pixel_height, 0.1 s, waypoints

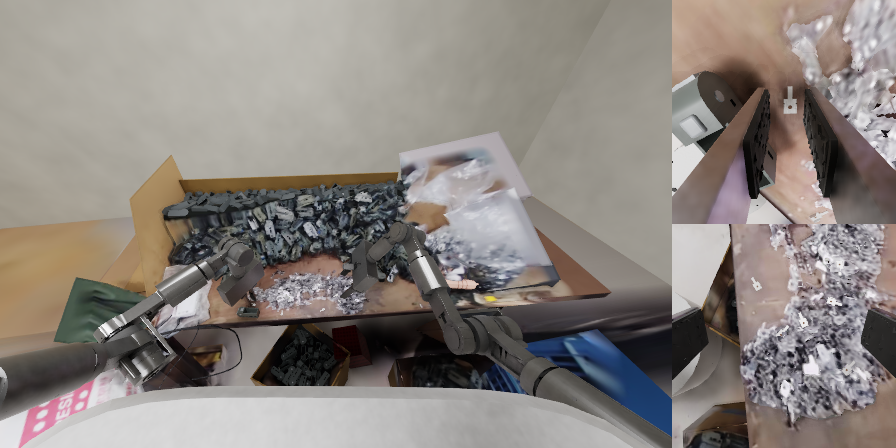R 35 732 528, -49 87 2, 3 -1 100, 94. L -339 828 516, 0 100 0, 50 0 87, 19. Base. Camera 858, 0 64 77, 100 -1 0

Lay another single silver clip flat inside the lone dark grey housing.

R344284126 L252302016500498500498 B500500501
